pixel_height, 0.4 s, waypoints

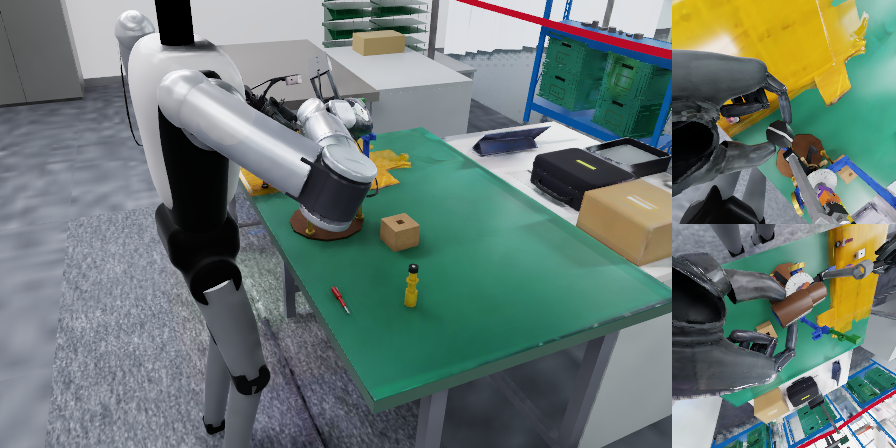R -1 423 1195, -35 63 69, 88 -4 48, 28, tips 70 133 65, 40 134 143, 26 99 68, 2 107 72, -20 113 68. L -121 575 1556, 56 31 -77, -69 -35 -64, 29, tips 51 -125 90, 6 -131 147, -8 -97 68, -29 -99 69, -49 -97 67. Camera 768, 0 51 86, 100 0 0

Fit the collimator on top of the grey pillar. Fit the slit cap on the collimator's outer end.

R323121302505497509472t500500500i500500500m500500500r500500500 L294121224462493503471t500500500i500500500l500500500
